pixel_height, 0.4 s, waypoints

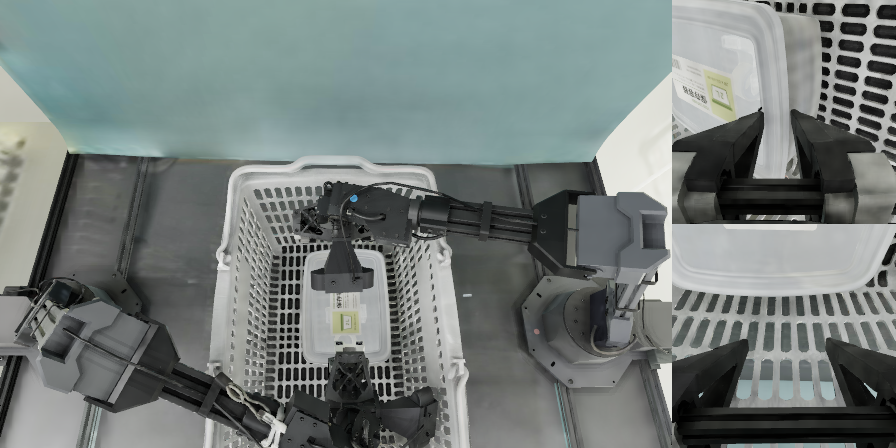R 17 715 298, -1 98 20, -100 0 -4, 55. L 31 738 69, 1 80 60, 0 60 -80, 18. Camera 840, 2 92 40, 100 -2 0

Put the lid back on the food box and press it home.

R339232123500500499499 L344360091500498502515
